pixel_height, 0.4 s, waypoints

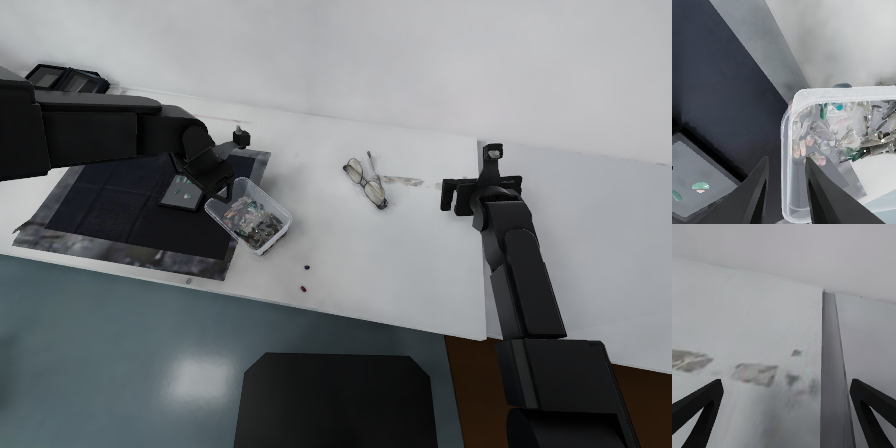R 299 520 378, 10 56 82, 99 -14 -3, 99. L -230 533 351, 9 99 -10, 74 -13 -66, 29. Base. Camera 580, 2 88 47, 100 -2 0

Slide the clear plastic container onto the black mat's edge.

R470184060500500500500 L222194049500500500502 B500500500
